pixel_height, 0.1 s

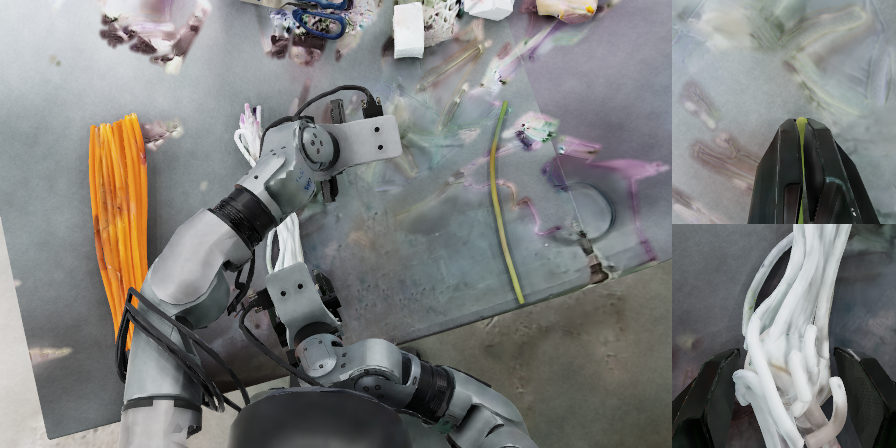R -54 839 60, -25 73 63, 92 -1 38, 51. L 24 830 230, 43 88 21, 17 15 -97, 3. Camera 853, 0 99 16, 100 0 0

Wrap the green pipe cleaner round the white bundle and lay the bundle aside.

R298288010498499498460 L362165021499500499497
